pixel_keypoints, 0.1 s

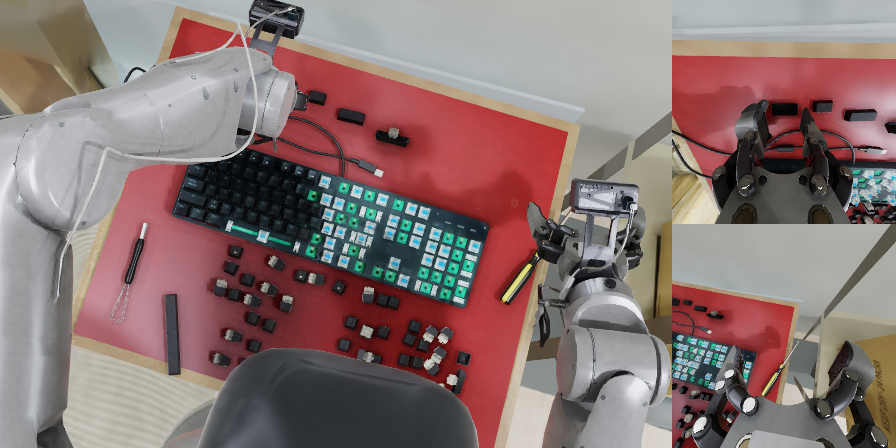R 304 -19 1085, 7 -70 71, 100 9 -1, 121. L -80 -189 1253, 9 -17 98, 96 26 -4, 41. Camera 1218, 0 -17 -99

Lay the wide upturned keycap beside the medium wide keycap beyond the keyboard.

L429307500466313500422296500
